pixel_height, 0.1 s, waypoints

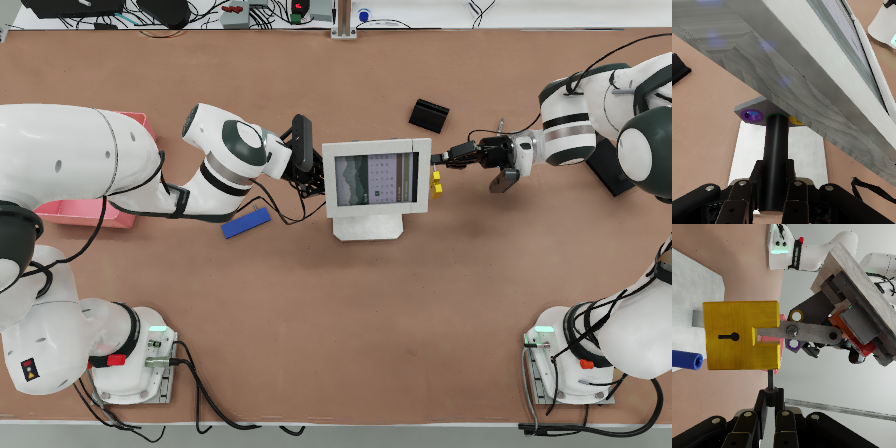R 244 865 498, -99 9 -9, -7 -99 -15, 12. L -10 855 432, 73 68 -1, 5 -6 -100, 22. Camera 1036, 0 93 36, 100 0 0

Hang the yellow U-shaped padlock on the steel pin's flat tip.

R430160173488505506488 L333182182499500498478
